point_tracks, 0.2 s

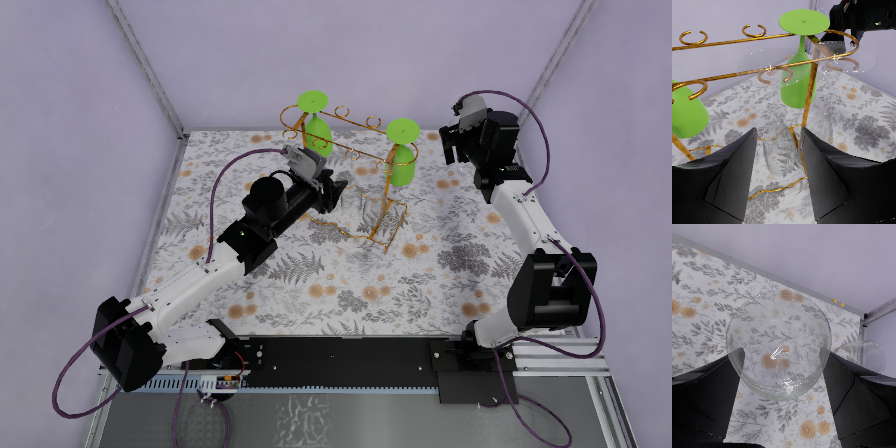R 311 -216 912, -14 -64 76, 92 -36 -14, 70. L 1 -101 783, 67 -65 36, 74 57 -36, 40. Camera 940, -1 -50 -86
0: (480.6, 162.4, 0.821)
1: (442.4, 145.1, 0.918)
2: (477.2, 130.9, 0.906)
10: (296.7, 212.4, 0.740)
11: (346.8, 184.5, 0.772)
12: (326.1, 169.8, 0.793)

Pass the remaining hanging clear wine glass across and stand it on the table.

0: (479.4, 156.0, 0.836)
1: (446.5, 135.2, 0.929)
2: (477.0, 127.2, 0.921)
10: (296.3, 213.6, 0.746)
11: (345.2, 185.5, 0.781)
12: (324.4, 171.0, 0.801)
